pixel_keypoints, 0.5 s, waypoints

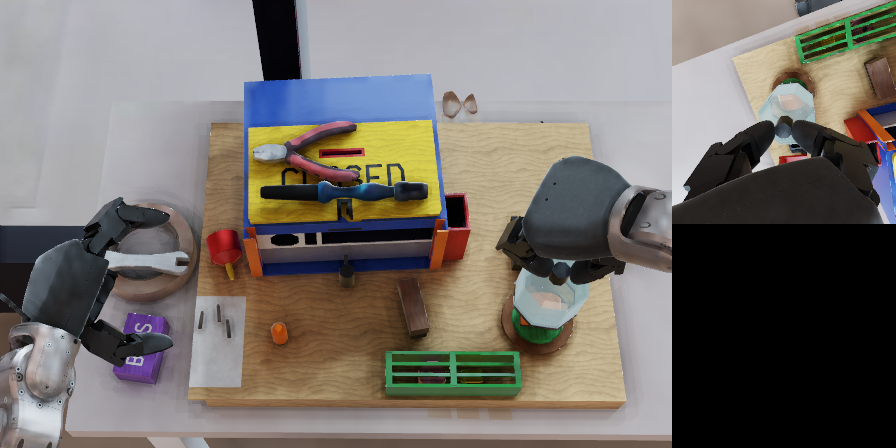R 204 38 803, 14 49 86, -94 -20 27, 15, tips -11 65 125, -11 89 123, -47 34 57. L -156 49 809, 90 0 44, -4 -100 7, 95, tips 36 23 118, 36 134 125, 51 33 44. Camera 892, -1 -45 -89

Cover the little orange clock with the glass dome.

R728481529729584527708577522t500501500i500501500
